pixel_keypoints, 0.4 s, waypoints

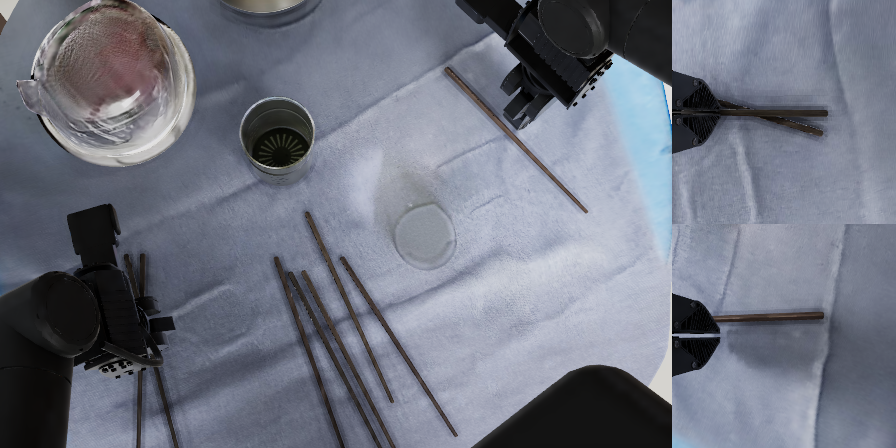R 228 -136 1274, 0 20 98, 74 -66 14, 5. L -218 139 1228, 0 21 98, 96 -28 6, 4. Camera 1253, 0 -21 -98

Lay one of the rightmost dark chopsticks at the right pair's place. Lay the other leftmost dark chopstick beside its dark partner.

R693305496661373495687336497 L294660502331669502295685501
